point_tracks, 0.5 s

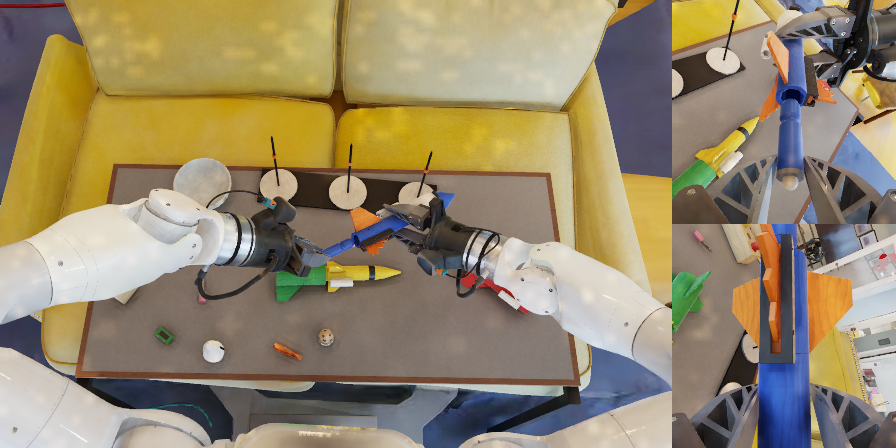R 106 -10 1125, -79 -32 52, -8 -80 -60, 30. L -25 52 1052, 73 13 67, 55 47 -69, 17. Camera 1459, 2 -41 -91
0: (454.2, 240.8, 1.062)
1: (395.2, 229.5, 1.140)
2: (394.7, 207.3, 1.110)
10: (263.2, 246.8, 0.972)
11: (326.8, 260.3, 1.040)
12: (315.1, 249.1, 1.065)

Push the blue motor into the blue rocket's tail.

0: (454.2, 240.9, 1.062)
1: (395.1, 223.0, 1.131)
2: (394.9, 214.1, 1.119)
10: (271.0, 243.3, 0.979)
11: (331.2, 254.7, 1.052)
12: (324.9, 248.8, 1.065)
